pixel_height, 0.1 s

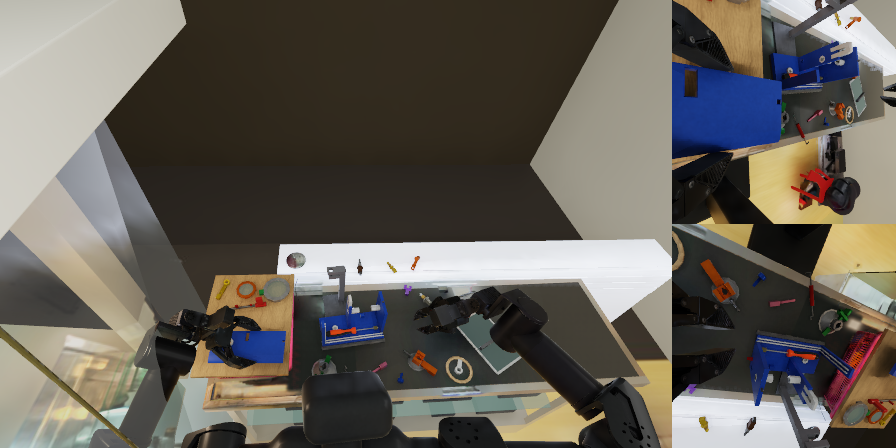R 282 967 487, -46 87 19, -30 -35 88, 24. L -219 1013 425, 72 69 2, 0 3 -100, 96. Camera 1179, 1 73 68, 100 -2 0

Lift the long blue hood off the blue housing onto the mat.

R420323212500500500501 L253355135497500502459
